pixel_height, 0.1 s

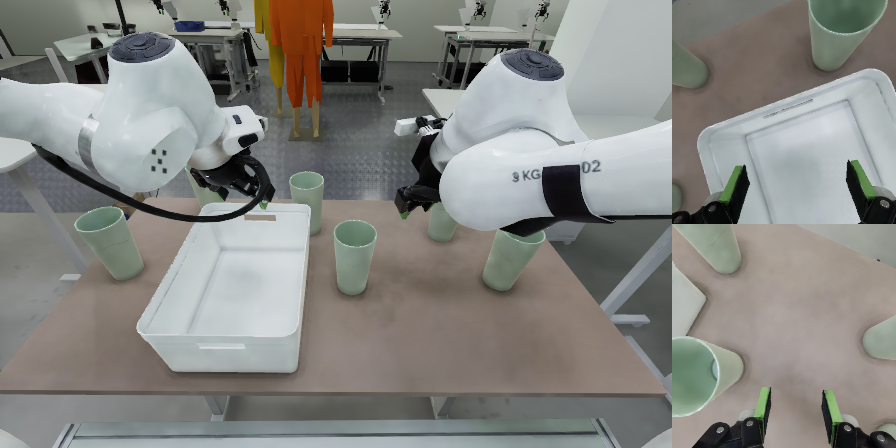R 170 380 527, -14 90 42, 91 -6 42, 46. L -183 376 541, 9 90 43, 96 4 -27, 83. Camera 576, 1 63 78, 100 -2 0

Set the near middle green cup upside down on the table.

R403211199495517504494 L250200209495489499500
